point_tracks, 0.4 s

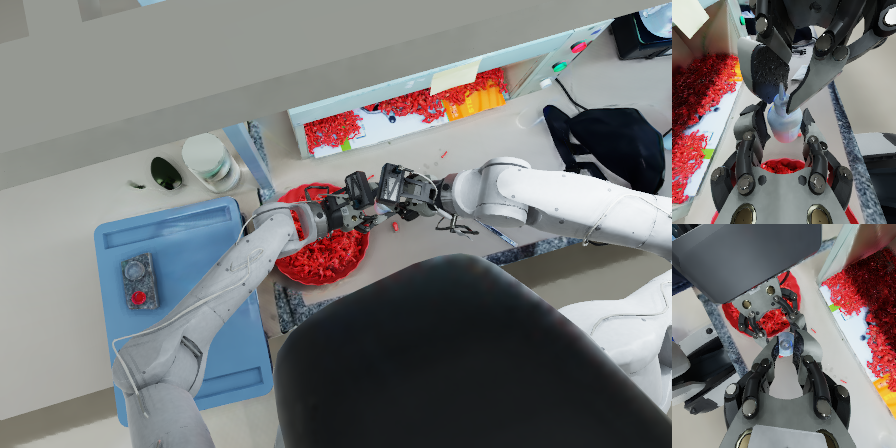R 102 -55 852, -69 -2 72, 20 -96 17, 19. L 108 -46 897, 92 -25 30, 31 93 -17, 44. Camera 1040, 0 -18 -98
0: (437.6, 195.1, 0.765)
1: (384.7, 206.1, 0.849)
2: (388.2, 188.0, 0.855)
10: (335.1, 216.4, 0.861)
11: (391.6, 216.4, 0.892)
12: (381.7, 188.8, 0.903)

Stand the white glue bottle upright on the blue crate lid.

0: (447.4, 194.9, 0.752)
1: (391.9, 209.9, 0.834)
2: (396.8, 183.9, 0.843)
10: (332.9, 218.3, 0.860)
11: (386.2, 208.9, 0.895)
12: (383.1, 200.2, 0.898)
